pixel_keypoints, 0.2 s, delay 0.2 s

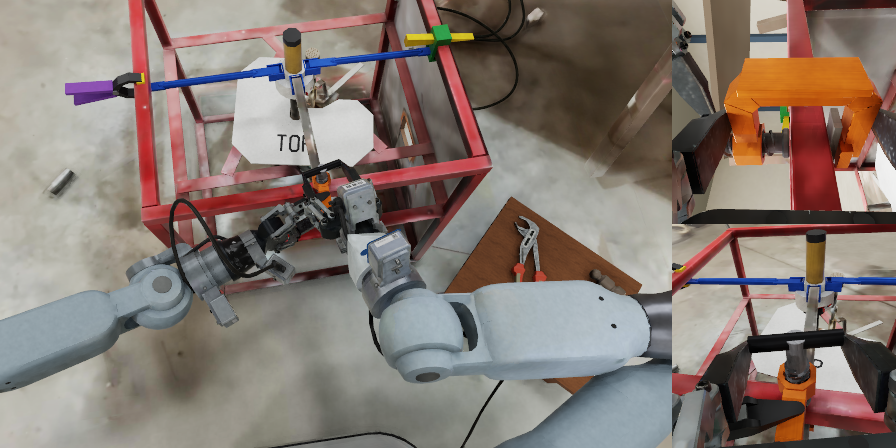R -20 -80 698, -39 -70 59, 92 -36 18, 59. L -18 -32 759, 84 -49 22, -5 33 94, 82. Camera 1297, 5 -33 -94

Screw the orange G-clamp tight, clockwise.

R500513493474424507499419492 L427526499490481474490461525
